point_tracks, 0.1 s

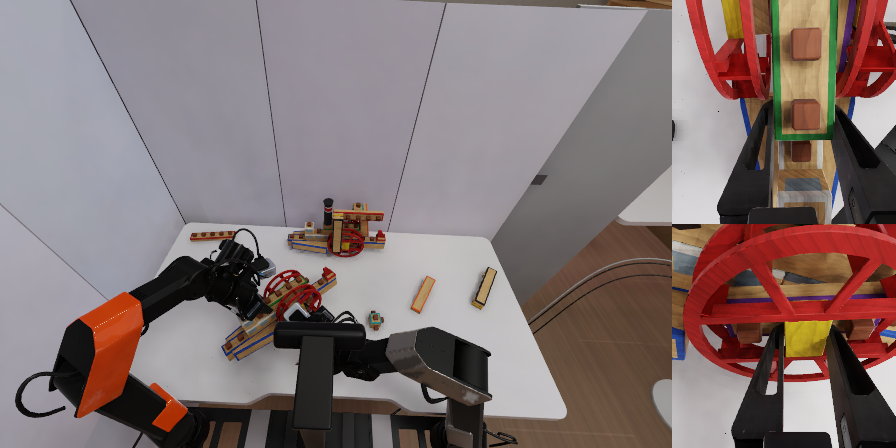R -90 229 741, -46 -29 84, 72 -68 16, 24. L -178 211 716, 43 49 76, 62 45 -64, 31. Camera 808, 4 -69 -72
0: (321.1, 338.7, 0.640)
1: (296.3, 316.0, 0.737)
2: (308.4, 304.0, 0.744)
10: (233.8, 292.0, 0.624)
11: (271.5, 312.5, 0.700)
12: (262.2, 299.7, 0.732)

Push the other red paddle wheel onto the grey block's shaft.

0: (321.3, 339.0, 0.638)
1: (299.8, 313.3, 0.738)
2: (305.3, 307.8, 0.741)
10: (234.7, 293.8, 0.624)
11: (269.5, 311.2, 0.707)
12: (266.0, 306.1, 0.721)
